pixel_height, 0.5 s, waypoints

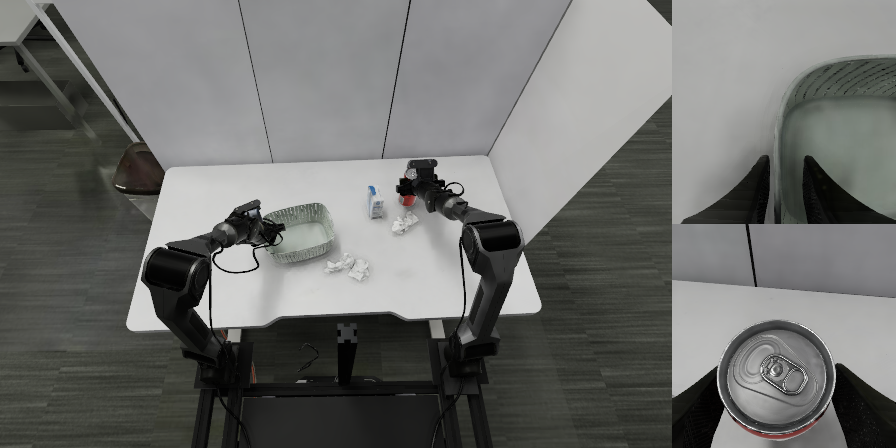R 236 889 697, -12 60 79, 99 0 16, 66. L -217 936 518, 7 93 37, 96 -16 24, 21. Camera 1007, -1 86 52, 100 1 0

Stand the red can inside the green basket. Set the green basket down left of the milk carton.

R412180118500499500450 L265239069498499501479
